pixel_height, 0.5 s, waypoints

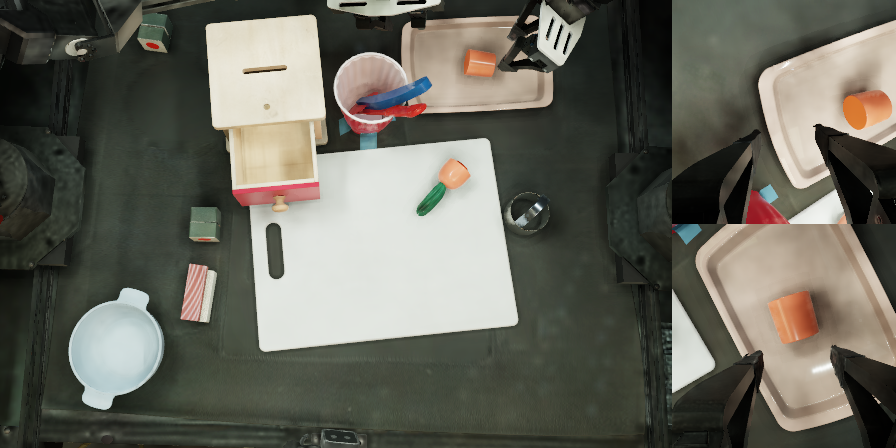R 245 790 412, -46 89 1, 37 18 91, 48. L 99 788 450, 39 91 13, 91 -36 -19, 37. Camera 864, 0 98 20, 100 0 0

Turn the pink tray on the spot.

R541043074477546499492 L405025076500500500499
